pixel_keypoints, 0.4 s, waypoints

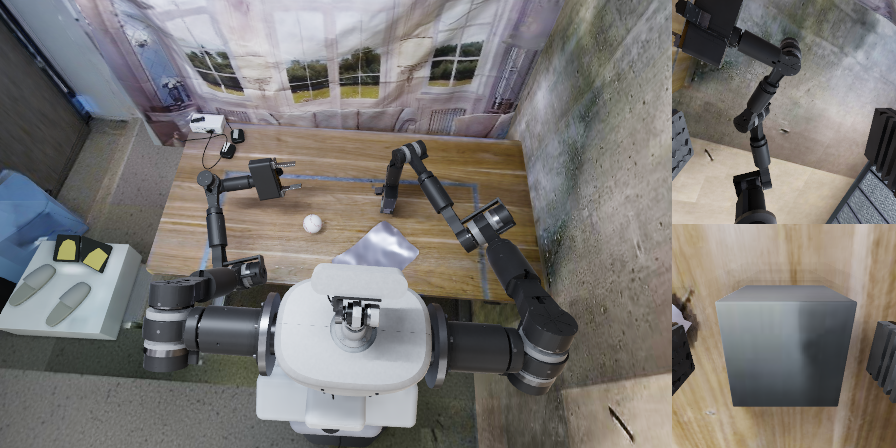R 201 -89 1539, -1 45 89, 13 -88 45, 80. L -142 -167 1354, 98 -13 -13, -18 -80 -58, 80. Camera 1388, 0 -46 -89

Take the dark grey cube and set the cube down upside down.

R556435485551480484553443488 L426435500455408500462446500
